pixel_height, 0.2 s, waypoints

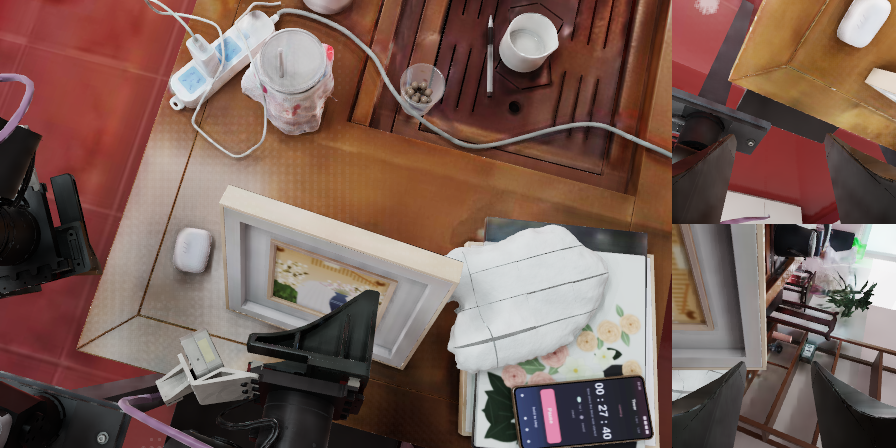R 21 549 24, 18 36 92, 8 -93 35, 48. L -298 645 74, 0 99 13, 96 -3 27, 66. Camera 833, 0 98 19, 100 0 0

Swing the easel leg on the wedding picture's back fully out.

R366323282498495494499 L063271188500499500501
